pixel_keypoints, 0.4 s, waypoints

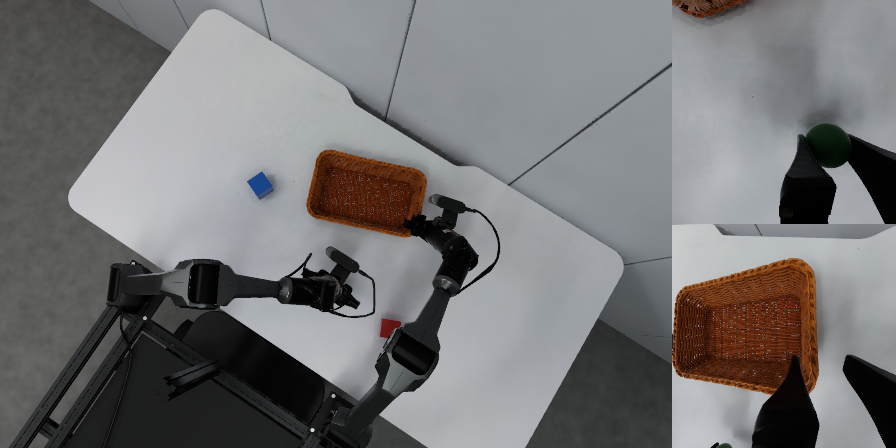R 222 -5 1360, -20 -32 93, 92 26 29, 49. L -5 157 1382, 9 1 100, 85 53 -8, 43. Camera 1432, 0 -16 -99

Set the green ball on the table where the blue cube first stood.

R605521500576492501598501499 L492600517501596517495589514
